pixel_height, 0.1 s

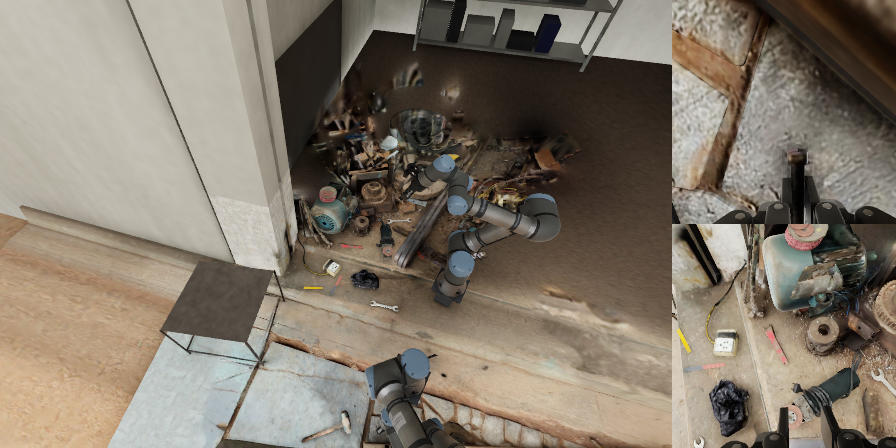R 326 1159 1158, -41 88 25, 55 2 84, 26. L 244 1858 304, 7 100 6, -75 9 -65, 12. Camera 1882, 0 76 65, 100 0 0

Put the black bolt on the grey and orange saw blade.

R403196723500500500501 L387424037500500500488
